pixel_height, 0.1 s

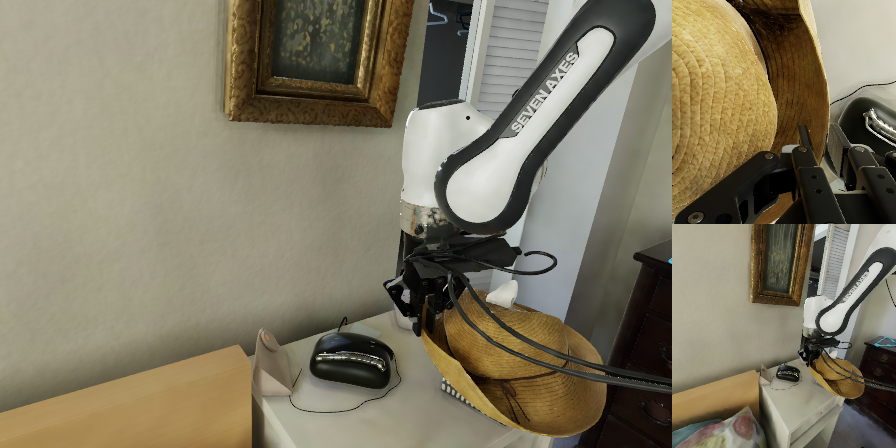R 163 380 587, 8 100 3, -97 8 -24, 20. Camera 503, 2 34 94, 100 -6 0

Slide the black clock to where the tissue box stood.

R423313148500500500499
